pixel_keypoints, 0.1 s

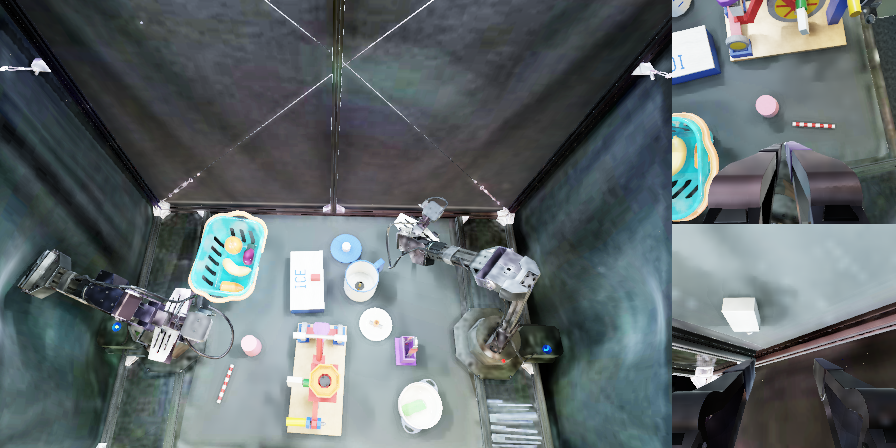R 287 15 1316, 45 -16 88, -73 -62 27, 47. L -308 252 921, 37 48 80, -20 88 -44, 0. Camera 1247, 2 -44 -90

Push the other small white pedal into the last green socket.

R578521509599518504580496506 L328643500
